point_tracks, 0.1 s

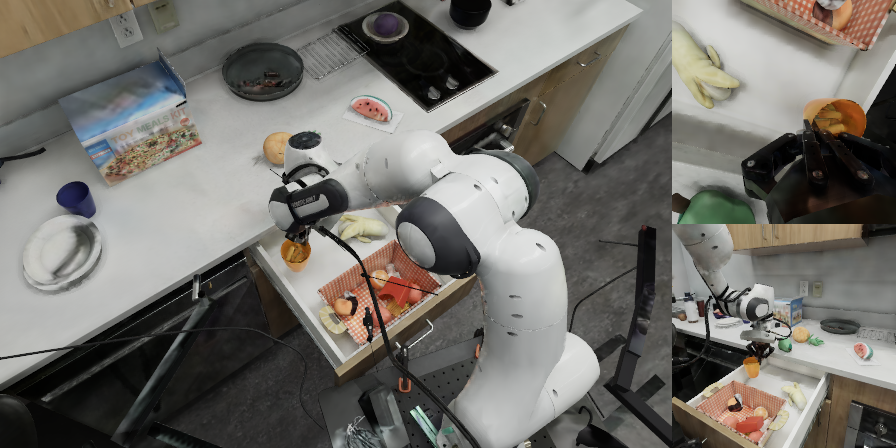R -84 43 1246, -6 62 78, -52 65 -56, 4. Camera 1239, 0 -54 -84
0: (304.0, 210.6, 1.152)
1: (306.1, 237.3, 1.252)
2: (301.0, 243.4, 1.239)

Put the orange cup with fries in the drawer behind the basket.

0: (306.5, 216.4, 1.172)
1: (308.0, 242.7, 1.271)
2: (303.8, 247.8, 1.260)
